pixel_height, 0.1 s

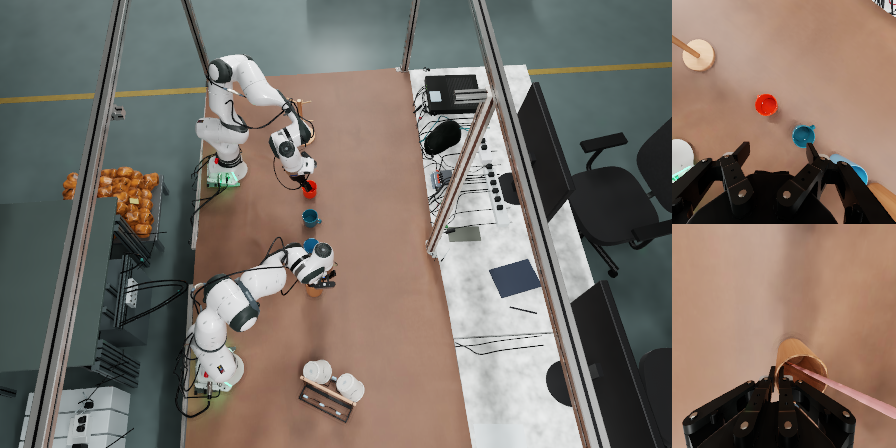R -69 2148 819, -4 100 2, -99 -4 -13, 9. L -163 2026 1254, 13 98 12, 67 0 -74, 89. Camera 2271, 0 89 46, 100 0 0

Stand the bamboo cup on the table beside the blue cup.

R323279116500502499491 L302185245500500500501
